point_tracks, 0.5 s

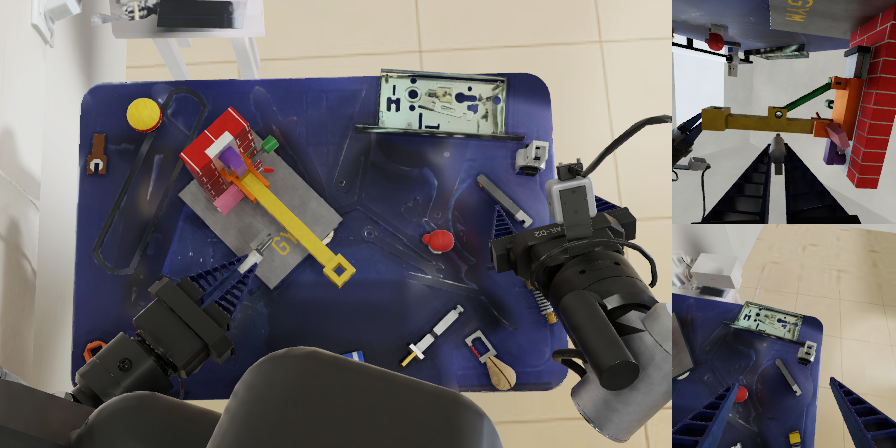R 236 -26 971, -16 -60 78, 97 -24 1, 92. L -107 51 1003, 67 -64 38, -73 -63 24, 14. Camera 1166, 0 -18 -98
0: (578.4, 267.5, 0.877)
1: (492.0, 213.2, 0.971)
2: (585.0, 190.1, 0.972)
10: (172.4, 334.4, 0.958)
11: (236.9, 257.0, 1.007)
12: (256.9, 275.1, 0.999)

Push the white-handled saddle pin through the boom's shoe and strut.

0: (578.4, 267.6, 0.877)
1: (491.9, 213.4, 0.971)
2: (585.0, 190.2, 0.972)
10: (175.2, 332.9, 0.972)
11: (243.2, 260.4, 1.019)
12: (254.7, 271.5, 1.015)
